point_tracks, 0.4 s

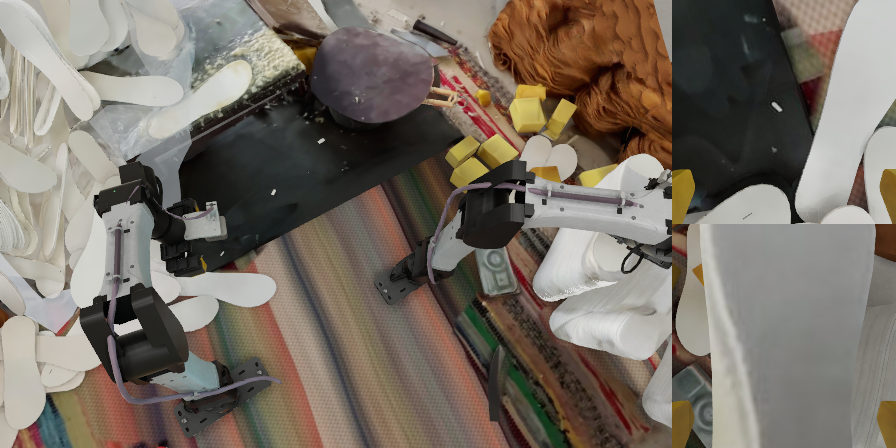R 522 5 807, 27 -11 96, 85 50 -18, 93. L -291 40 946, 28 29 92, 21 91 -35, 94. Camera 1023, 0 -34 -94
0: (651.8, 235.9, 0.693)
1: (595.0, 211.3, 0.817)
2: (655.2, 242.4, 0.797)
10: (162.9, 226.8, 0.836)
11: (201.3, 268.5, 0.925)
12: (196.0, 218.7, 0.966)

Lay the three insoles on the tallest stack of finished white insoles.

0: (646.4, 227.7, 0.671)
1: (593.1, 204.8, 0.797)
2: (658.7, 235.1, 0.768)
10: (162.9, 226.8, 0.836)
11: (201.3, 268.7, 0.925)
12: (196.1, 218.8, 0.966)
